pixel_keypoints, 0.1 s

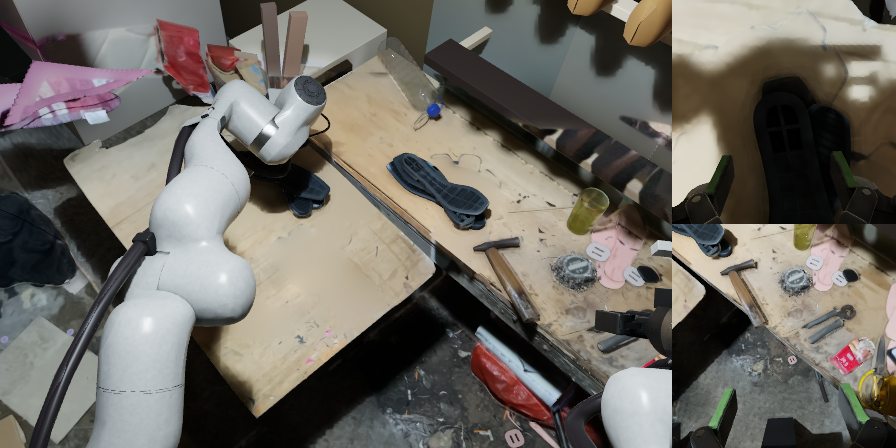R 441 142 869, 6 6 100, 99 8 -7, 86. L -183 -152 1414, -40 29 87, 55 -68 48, 80. Camera 1206, 0 -49 -87

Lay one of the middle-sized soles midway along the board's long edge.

L437377510437385510409428510
